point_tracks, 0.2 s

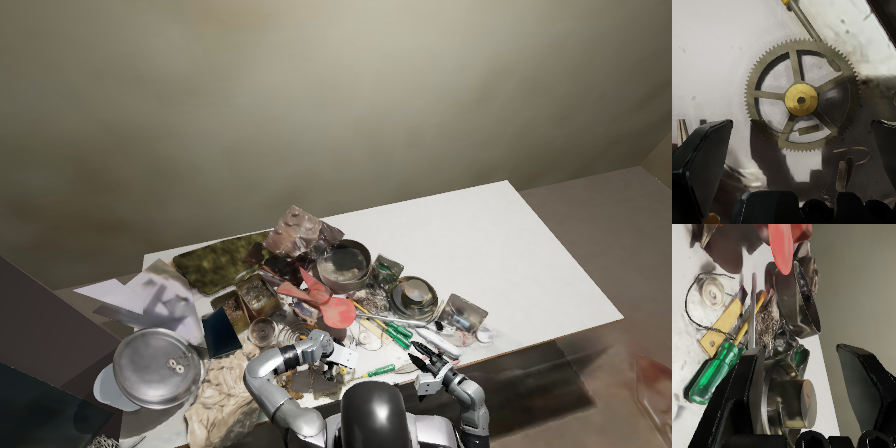R 216 353 920, -63 -37 68, 9 -91 -41, 41. L 8 443 1025, 32 71 63, -39 70 -59, 81. Camera 1112, -2 -63 -78
0: (450.2, 379.6, 0.838)
1: (411.0, 358.0, 0.933)
2: (415.0, 341.6, 0.907)
10: (325.6, 347.9, 0.949)
11: (332.1, 382.0, 0.995)
12: (344.6, 351.0, 1.055)

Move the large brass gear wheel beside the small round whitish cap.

0: (450.2, 379.6, 0.838)
1: (411.0, 357.9, 0.932)
2: (415.0, 341.8, 0.908)
10: (324.9, 349.0, 0.964)
11: (331.6, 383.9, 1.005)
12: (344.2, 353.3, 1.067)
